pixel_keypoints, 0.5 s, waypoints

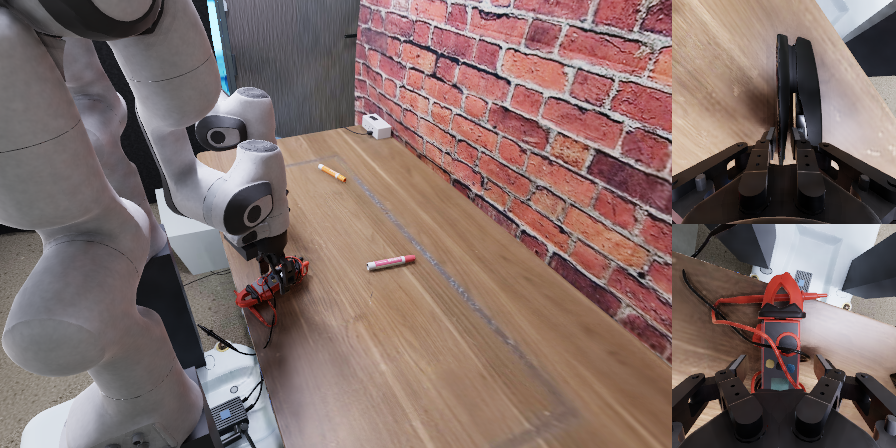R -138 124 909, -1 80 60, -65 -46 61, 74. L -188 -31 1098, -1 80 61, -95 -19 24, 19. Camera 688, 0 -79 -61

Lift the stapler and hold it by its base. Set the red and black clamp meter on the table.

R434521500442586525437579476 L427426500428482498435484502
